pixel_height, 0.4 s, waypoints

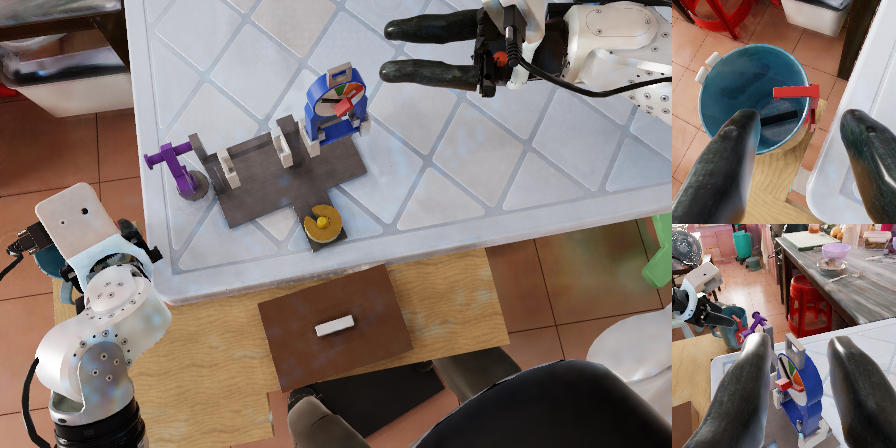R 50 386 246, -98 16 11, 12 4 99, 29. L -255 551 126, -47 69 54, 82 13 55, 43. Camera 680, 0 97 25, 100 0 0

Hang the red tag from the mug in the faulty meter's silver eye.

R396052294500500500501 L096229106502498499501
